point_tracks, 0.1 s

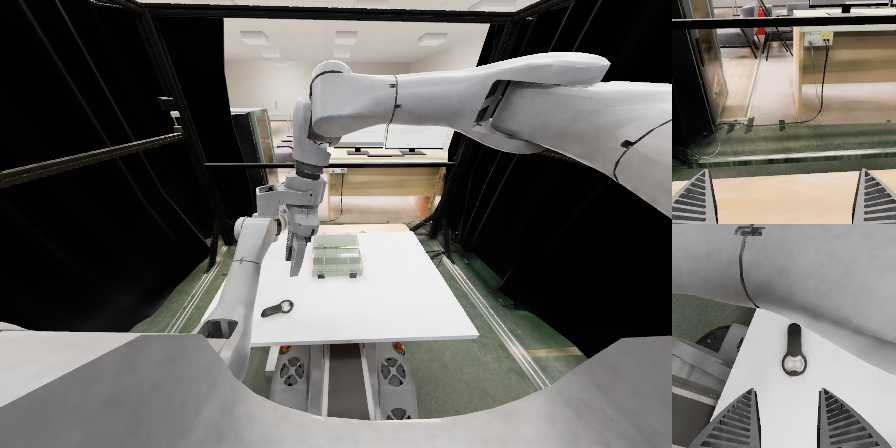R -116 105 494, -24 86 45, -39 -50 77, 52. L -200 -29 871, 1 -11 99, 100 2 0, 118. Base. Camera 548, 0 -84 -55
0: (298.7, 224.4, 0.440)
1: (294.8, 273.4, 0.466)
2: (289.2, 255.2, 0.522)
10: (285.9, 220.0, 0.752)
11: (307.8, 218.1, 0.871)
12: (278.0, 217.4, 0.871)
base: (0.000, 0.000, 0.000)

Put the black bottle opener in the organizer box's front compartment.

0: (298.7, 224.4, 0.440)
1: (294.8, 273.4, 0.466)
2: (289.2, 255.1, 0.522)
10: (285.9, 220.0, 0.752)
11: (307.6, 218.1, 0.871)
12: (278.2, 217.4, 0.871)
